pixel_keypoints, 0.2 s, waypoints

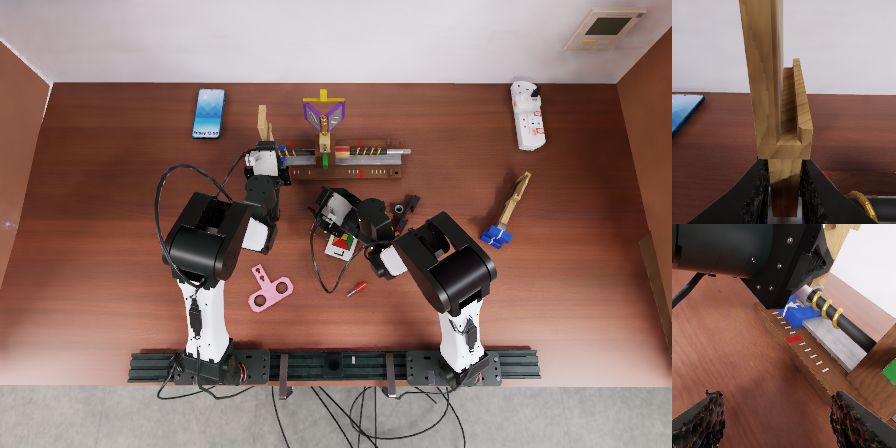R -40 -57 901, -74 -49 46, 54 -84 -3, 52. L -159 -185 917, -1 -90 43, 100 -1 0, 14. Camera 903, 0 -31 -95

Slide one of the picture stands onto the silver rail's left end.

R522501500477481500491447500 L432450500448387500423387500
